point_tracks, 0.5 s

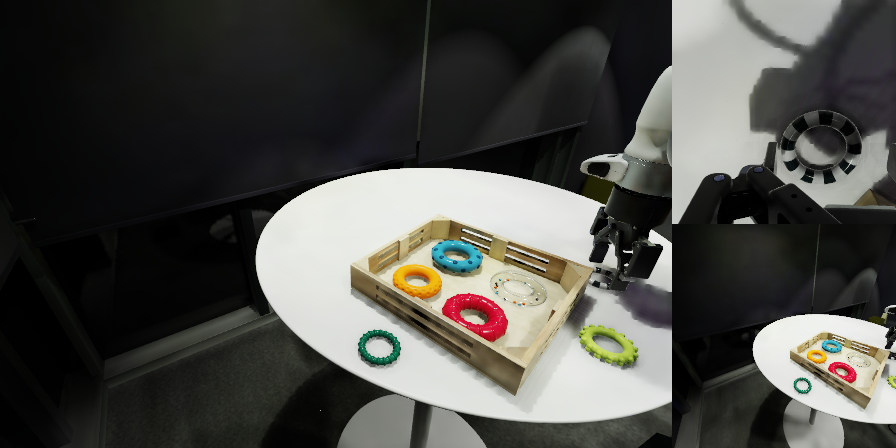R 481 90 583, 2 88 48, -25 46 -85, 80. Camera 396, -4 -88 -48
0: (633.6, 214.2, 0.526)
1: (593.8, 258.6, 0.625)
2: (619.3, 292.3, 0.540)

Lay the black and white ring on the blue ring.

0: (626.7, 217.8, 0.537)
1: (590.1, 260.9, 0.636)
2: (613.3, 294.4, 0.551)
